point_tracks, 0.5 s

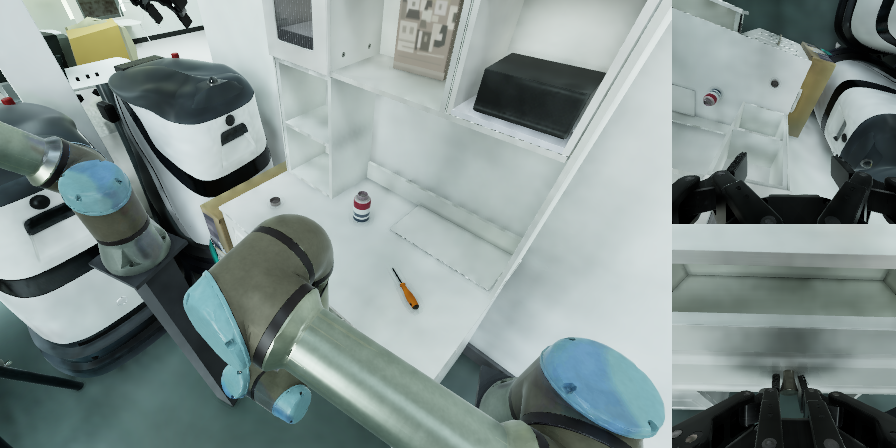R -70 393 978, 50 15 86, 71 49 -50, 21. L -384 -478 765, 22 33 92, -90 -30 32, 88. Camera 870, 0 -72 -70
0: (288.5, 361.7, 0.875)
1: (308.5, 348.7, 0.988)
2: (317.6, 358.0, 0.968)
10: (134.7, -29.8, 0.655)
11: (158.4, 21.1, 0.782)
12: (191.9, 25.5, 0.748)

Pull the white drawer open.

0: (279.2, 370.6, 0.858)
1: (302.9, 358.8, 0.966)
2: (307.5, 363.6, 0.956)
